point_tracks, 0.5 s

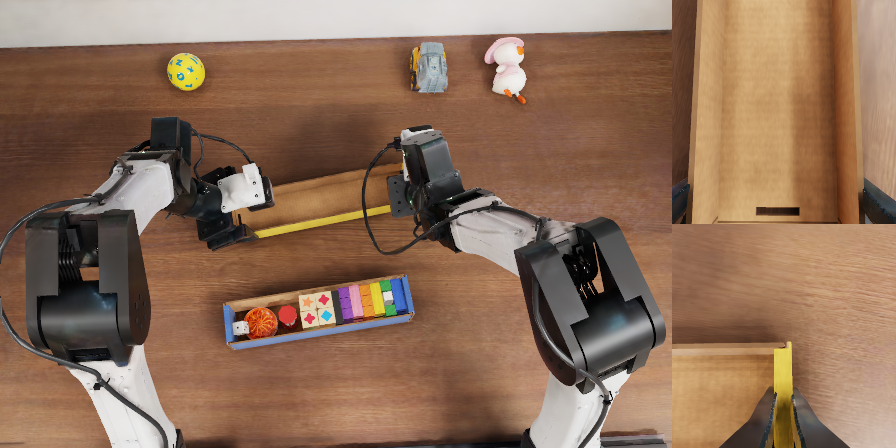R 122 -73 964, -12 -28 95, 98 -19 7, 9. L -146 -12 952, 52 20 83, 21 91 -35, 73. Camera 896, 0 -37 -93
0: (429.1, 197.3, 0.849)
1: (401.0, 182.1, 0.963)
2: (417.6, 179.0, 0.965)
10: (195.2, 199.7, 0.852)
11: (252.2, 242.6, 0.935)
12: (243.3, 191.5, 0.968)

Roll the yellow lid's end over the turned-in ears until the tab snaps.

0: (429.3, 197.8, 0.850)
1: (404.1, 182.1, 0.964)
2: (416.0, 179.9, 0.965)
10: (195.3, 197.6, 0.847)
11: (254.3, 248.4, 0.925)
12: (243.3, 182.7, 0.966)
